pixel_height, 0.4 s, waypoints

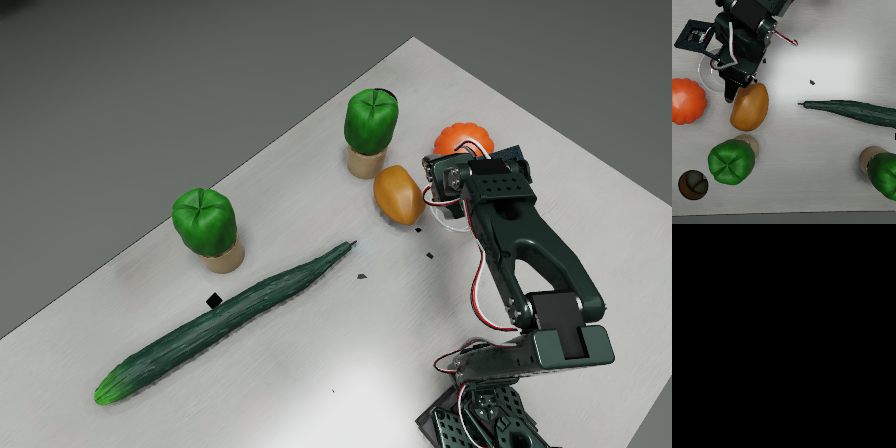R 130 456 285, -4 90 44, 28 43 -86, 41. Camera 553, 2 89 45, 100 -2 0

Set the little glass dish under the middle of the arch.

R451204081487523505488
